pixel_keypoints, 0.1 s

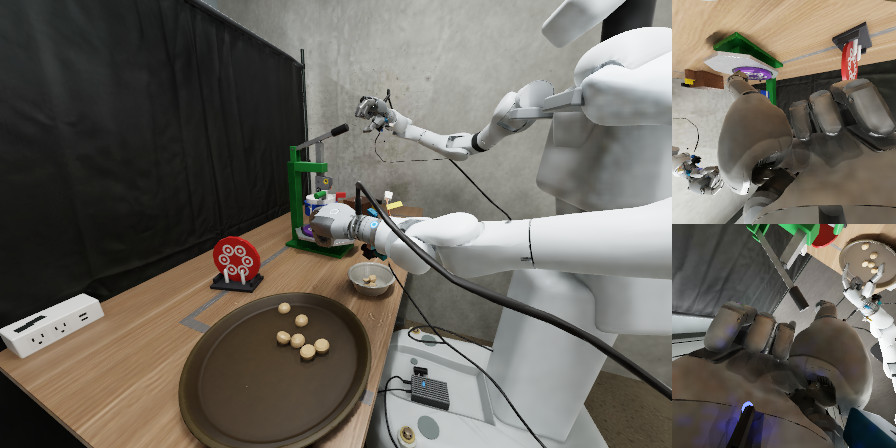R 86 -349 815, -57 73 -38, 49 67 56, 45, tips -24 -129 246, -20 -184 246, -3 -140 142, 17 -141 135, 35 -148 125. L -16 26 639, -20 52 83, -93 -36 0, 94, tips -73 113 223, -75 225 223, -30 149 127, -9 151 124, 10 157 116. Camera 407, -1 -94 -34

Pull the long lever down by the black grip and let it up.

R545322511524335508533365515t500500500i500500500 L503476500474502500515526500t500500500i500500500r500500500
